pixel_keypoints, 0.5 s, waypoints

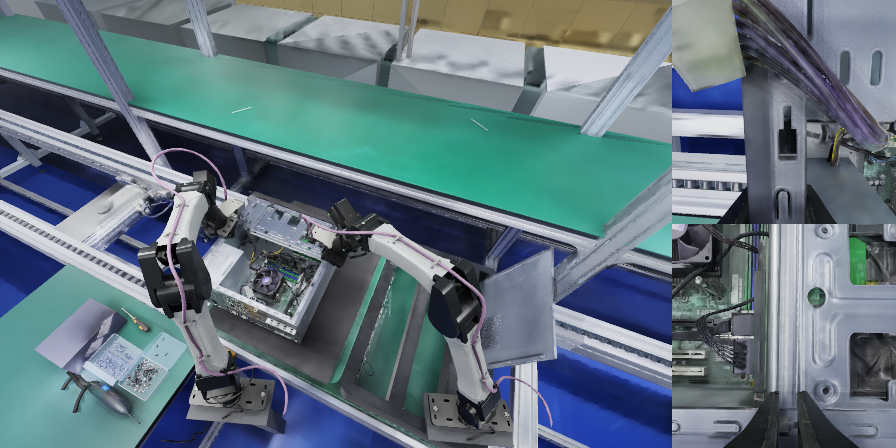R -33 100 864, -51 39 77, 38 -70 60, 9. L -349 31 909, 3 44 90, 92 34 -20, 22. Camera 890, 1 -64 -77

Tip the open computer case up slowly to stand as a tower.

R522547514501572516503564509 L388461371402487400396482391
